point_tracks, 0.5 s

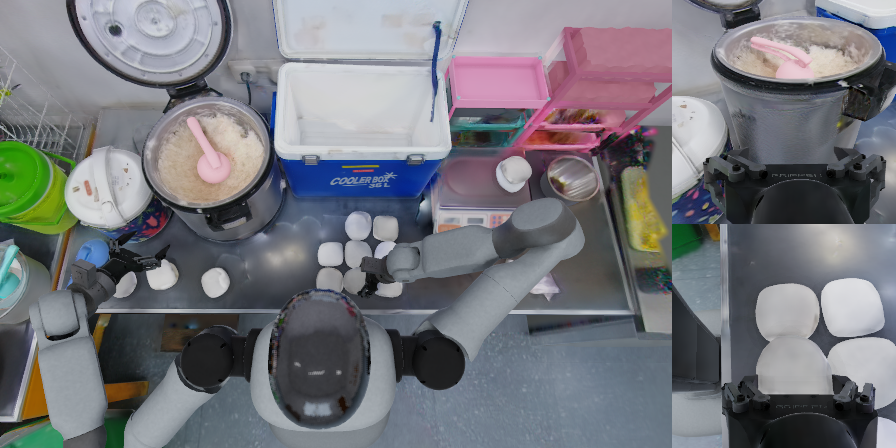R 73 185 1282, -36 27 89, 10 -94 32, 82. L -496 37 1064, 29 -53 80, 93 36 -9, 102. Camera 1308, 1 -33 -94
0: (375.0, 274.9, 1.175)
1: (357.2, 296.0, 1.266)
2: (359.8, 265.3, 1.299)
10: (121.3, 264.8, 0.969)
11: (173.2, 246.0, 1.059)
12: (133.5, 229.6, 1.070)

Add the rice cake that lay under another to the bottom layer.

0: (374.7, 276.7, 1.197)
1: (357.6, 296.1, 1.289)
2: (359.8, 268.8, 1.319)
10: (121.3, 264.8, 0.969)
11: (173.2, 246.0, 1.059)
12: (133.5, 229.5, 1.070)
